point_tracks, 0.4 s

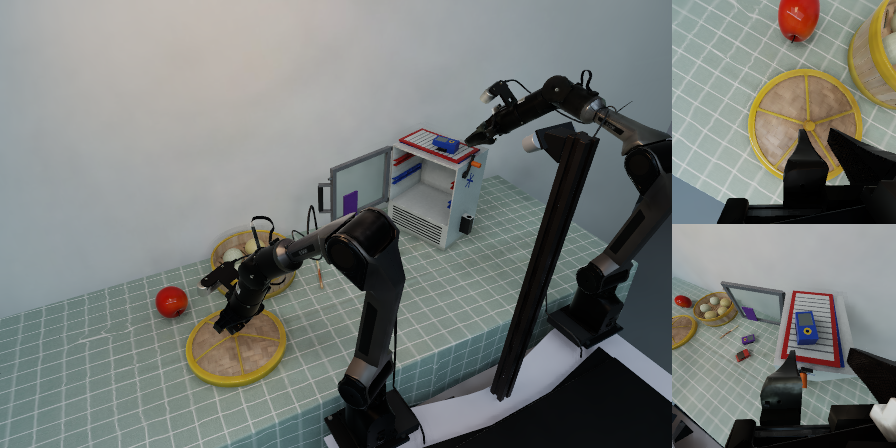R 353 -224 1193, -62 28 73, 57 -48 67, 69. L -212 209 1014, -35 60 72, 58 -47 67, 34. Camera 841, 0 -82 -58
0: (519.2, 113.1, 1.106)
1: (469.4, 141.2, 1.164)
2: (482.6, 128.7, 1.223)
10: (248.5, 294.3, 0.927)
11: (245.5, 314.3, 1.032)
12: (227.4, 329.7, 0.996)

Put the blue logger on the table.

0: (511.5, 116.2, 1.116)
1: (462.3, 143.9, 1.172)
2: (475.0, 131.3, 1.233)
10: (248.6, 294.4, 0.927)
11: (245.6, 314.3, 1.032)
12: (227.4, 329.8, 0.996)
